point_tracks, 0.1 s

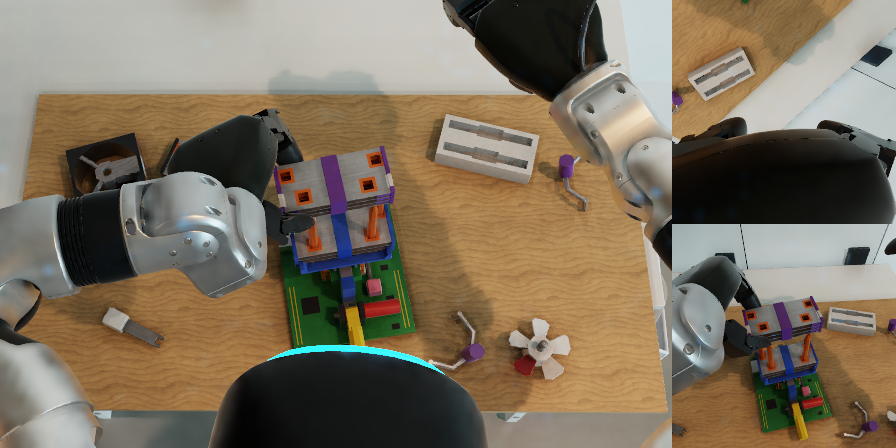R 129 -151 719, -21 -4 98, -74 -64 -18, 55, tips -32 50 137, -33 114 128, -56 40 57. L -34 -29 739, 50 23 84, -16 -92 35, 42, tips 4 58 133, 6 109 136, 43 42 57. Camera 859, -1 -38 -92
0: (554.6, 15.1, 0.601)
1: (520.9, 74.0, 0.726)
2: (457.2, 12.9, 0.712)
3: (-0.032, 0.050, 0.137)
4: (-0.033, 0.114, 0.128)
5: (-0.056, 0.040, 0.057)
10: (211.1, 147.5, 0.638)
11: (291.9, 158.2, 0.750)
12: (302.3, 223.7, 0.728)
13: (0.004, 0.058, 0.133)
14: (0.006, 0.109, 0.136)
15: (0.043, 0.042, 0.057)

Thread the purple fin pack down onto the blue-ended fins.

0: (554.7, 15.0, 0.601)
1: (523.6, 76.4, 0.726)
2: (454.5, 10.3, 0.711)
10: (214.6, 147.6, 0.639)
11: (298.9, 180.1, 0.742)
12: (302.1, 201.3, 0.735)
